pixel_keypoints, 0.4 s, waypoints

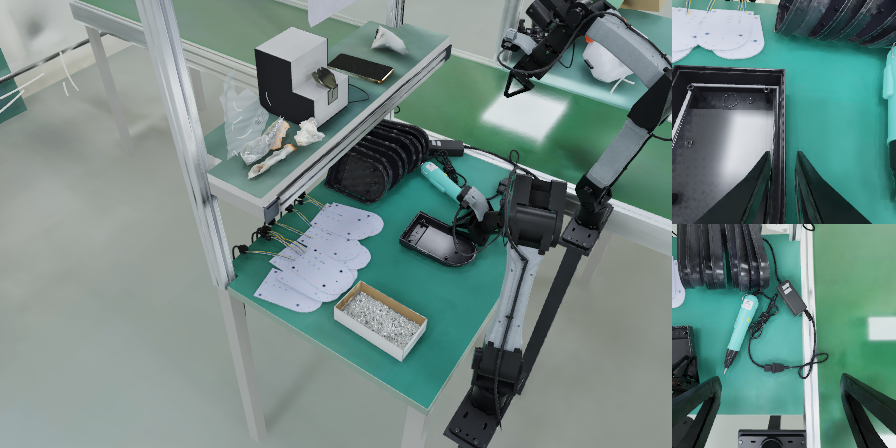R 450 -350 1442, -39 46 79, 57 -56 61, 98. L 302 5 1457, -70 7 71, 52 -64 57, 21. Camera 1059, 0 -72 -70

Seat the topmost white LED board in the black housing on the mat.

R712241500 L656470463618472469609489465
